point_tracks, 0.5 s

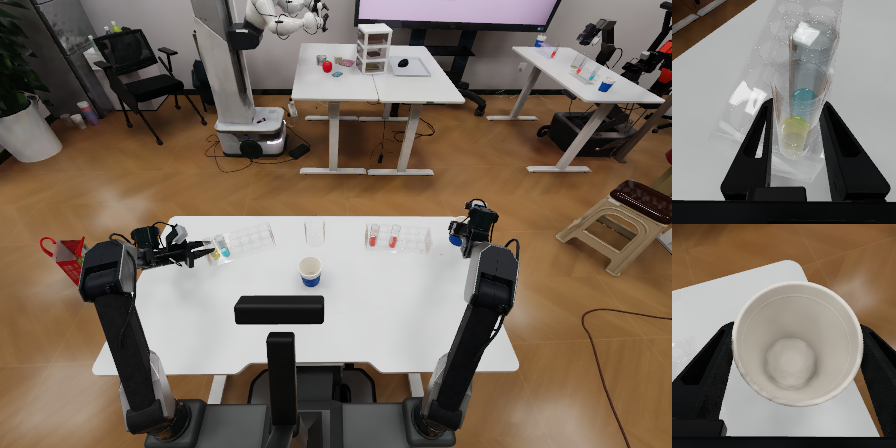R 441 7 962, 27 -26 93, 94 26 -21, 76. L -431 78 955, 76 -17 62, 58 62 -53, 29. Camera 856, 2 -67 -74
0: (471.0, 236.6, 0.850)
1: (450.5, 222.4, 0.971)
2: (479.8, 229.7, 0.952)
10: (169.0, 255.6, 0.880)
11: (211.4, 251.8, 0.942)
12: (206.6, 242.2, 0.968)

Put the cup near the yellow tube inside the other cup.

0: (467.9, 235.7, 0.826)
1: (444.4, 221.6, 0.945)
2: (473.3, 226.9, 0.932)
10: (165.5, 256.0, 0.872)
11: (209.2, 253.6, 0.932)
12: (203.0, 241.6, 0.964)
